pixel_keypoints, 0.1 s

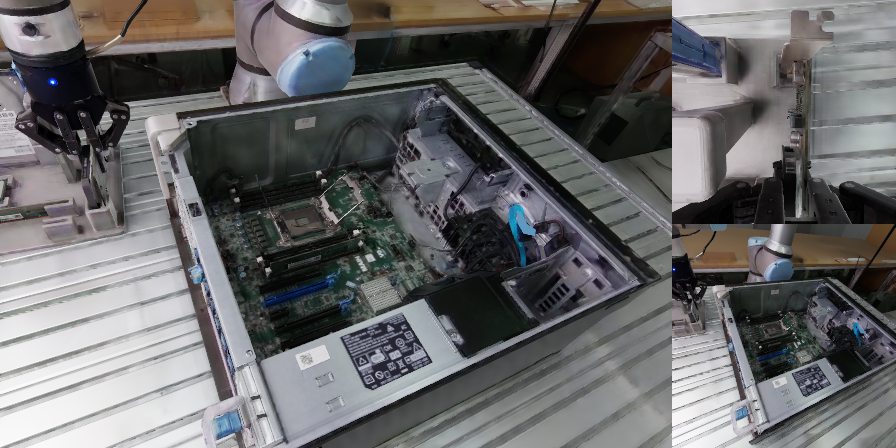R -347 -86 582, -12 68 72, 93 -19 33, 16. Camera 490, 14 -65 -75

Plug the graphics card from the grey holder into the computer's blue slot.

R228290494250409499266406490
